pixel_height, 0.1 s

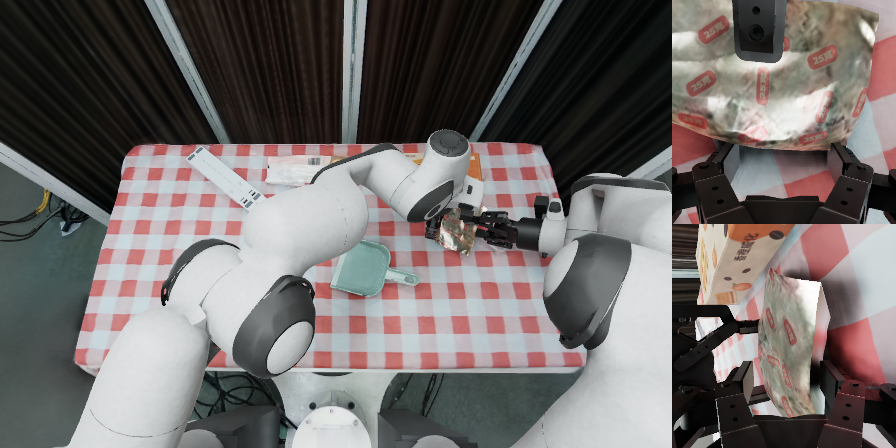R 336 849 348, -79 50 35, 45 87 -21, 50. L 248 870 369, 15 99 -5, -33 0 -95, 65. Camera 886, -1 92 39, 100 1 0

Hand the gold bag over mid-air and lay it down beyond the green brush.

R471226036501500500499 L437223014499498500499
